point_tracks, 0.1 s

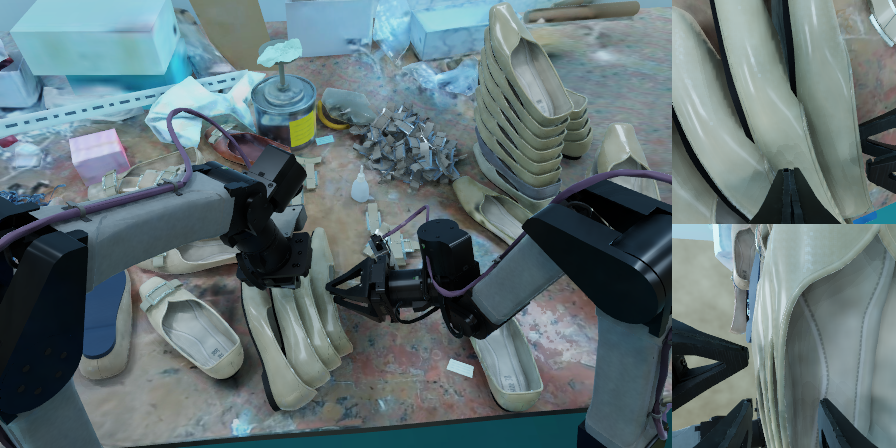R 3 108 748, -95 11 31, 31 59 75, 33. L -64 89 735, 28 52 81, 96 -10 -27, 0. Camera 728, 0 -64 -77
0: (414.5, 288.0, 0.711)
1: (332.7, 284.6, 0.728)
2: (343.1, 300.9, 0.767)
10: (262.8, 243.8, 0.638)
11: (300.5, 281.4, 0.732)
12: (288.4, 282.2, 0.738)

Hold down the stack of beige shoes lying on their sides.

0: (406.3, 284.1, 0.715)
1: (325.4, 278.2, 0.734)
2: (336.1, 294.8, 0.774)
10: (265.2, 247.0, 0.649)
11: (302.0, 282.5, 0.744)
12: (290.0, 283.3, 0.749)
